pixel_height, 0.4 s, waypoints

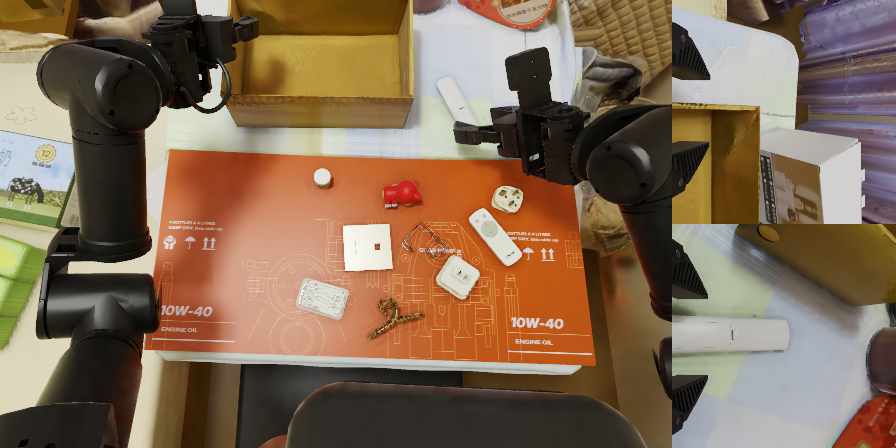R 259 738 373, -21 82 53, 93 0 37, 66. L -181 635 500, 2 70 72, 100 -1 -2, 55. Camera 776, 0 97 24, 100 0 0

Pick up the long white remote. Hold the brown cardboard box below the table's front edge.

R473123027500500500499 L231035108500501501487
